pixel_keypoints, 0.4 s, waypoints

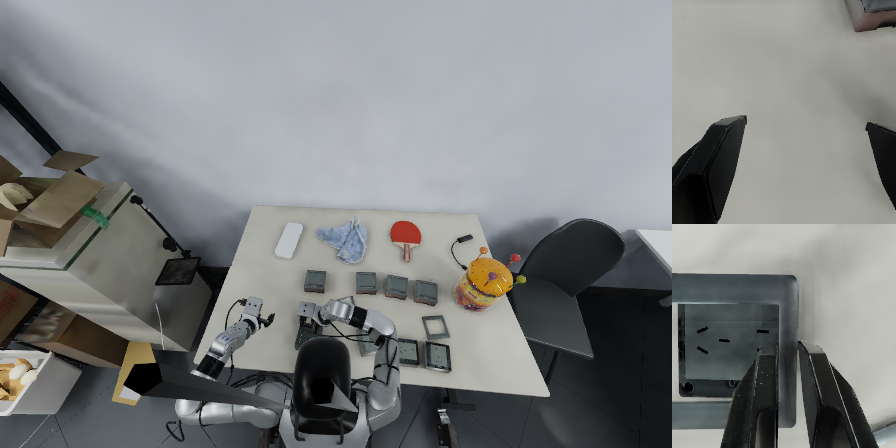R -88 368 955, -47 54 70, 18 -71 68, 9. L -261 320 941, 23 -9 97, 95 23 -20, 68. Camera 1033, 0 -65 -76

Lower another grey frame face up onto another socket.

R490635503475653509476645501 L410655500440638499417625501
